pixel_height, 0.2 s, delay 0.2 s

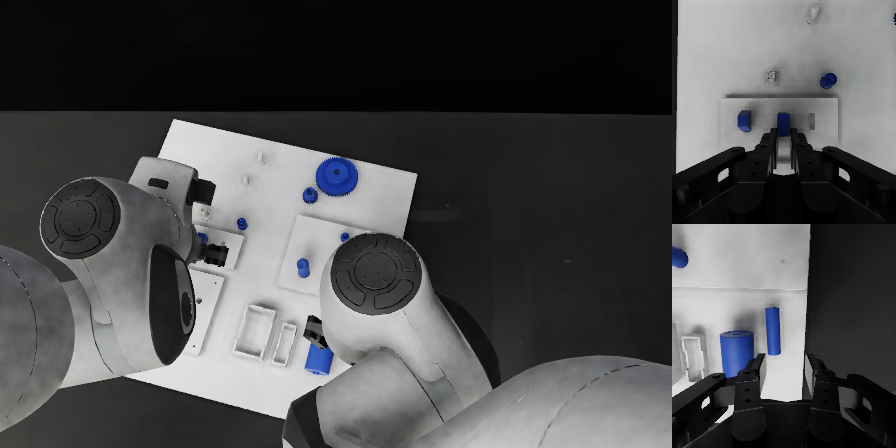R 30 768 142, 0 100 0, 97 0 -23, 36. L -192 785 283, 6 96 26, 97 0 -25, 11. Camera 822, 0 93 38, 100 0 0

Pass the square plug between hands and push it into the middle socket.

R417352085500500500499 L194248043499500500521
